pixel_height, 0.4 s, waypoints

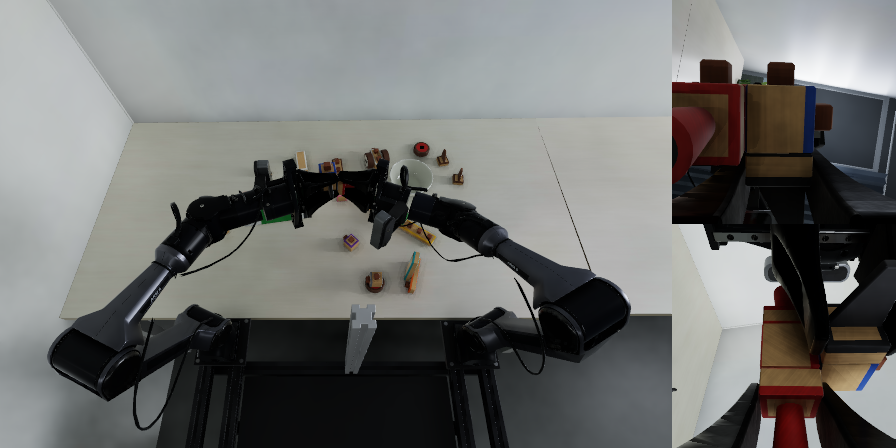R 14 588 416, -93 3 37, 3 -99 15, 31. L -15 550 384, 93 6 37, 0 -99 15, 31. Camera 934, 0 88 48, 100 0 0

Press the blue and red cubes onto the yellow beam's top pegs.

R345186338499501498469 L329186382500499500469
